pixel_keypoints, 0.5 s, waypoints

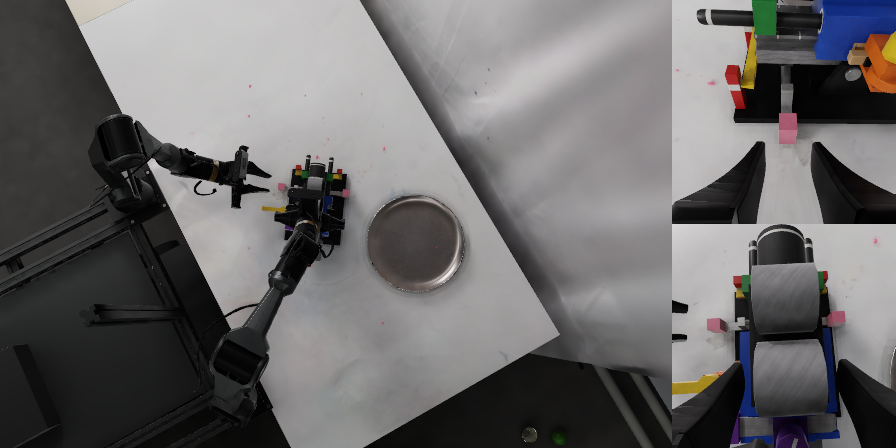R -56 -38 1319, 7 -40 91, 99 12 -2, 69. L -189 -109 1425, 84 18 52, -10 98 -17, 33. Camera 1442, 0 -16 -99

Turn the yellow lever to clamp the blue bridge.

R470514484457480486495486485 L387423500428455499430422500
